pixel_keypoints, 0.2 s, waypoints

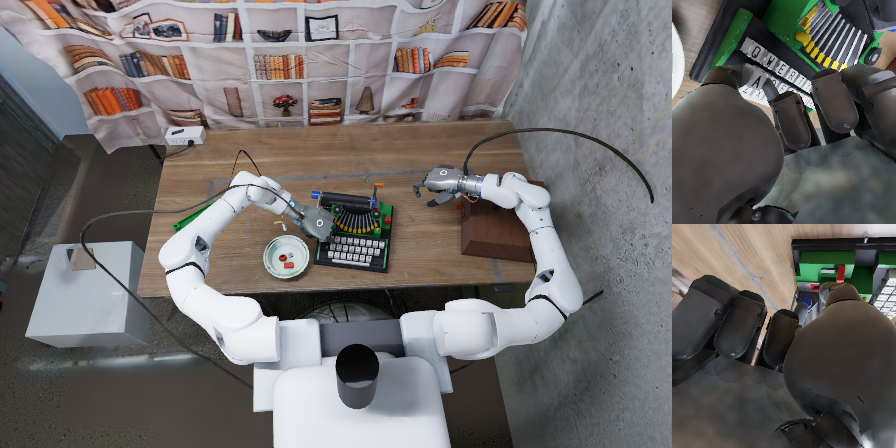R 281 -80 1322, -23 43 87, 57 79 -24, 21, tips -46 -149 232, -45 -178 232, -14 -138 140, 5 -143 133, 20 -150 124. L -48 45 1368, 7 16 98, 99 6 -9, 14, tips -61 156 217, -62 179 218, -32 150 130, -9 154 129, 2 168 111. Camera 1332, -1 -47 -88

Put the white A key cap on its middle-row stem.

R602435500581454501590473499t500500500i500501500 L486515501493524501486523501i500501500m500500500l500500500
